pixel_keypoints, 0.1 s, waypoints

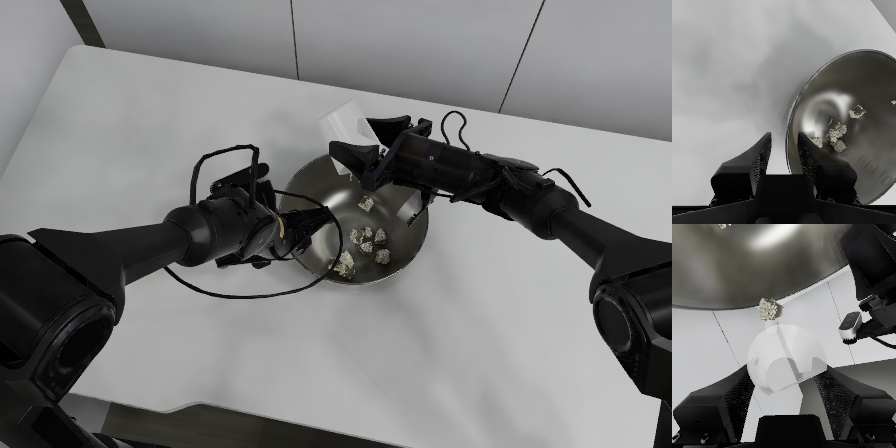R 21 -114 792, -85 -33 41, -53 52 -67, 67. L -72 27 845, 14 15 98, 92 -39 -7, 34. Camera 853, 0 -43 -90

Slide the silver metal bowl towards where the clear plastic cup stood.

R598412498524361480507386515 L429511500468516500432540500
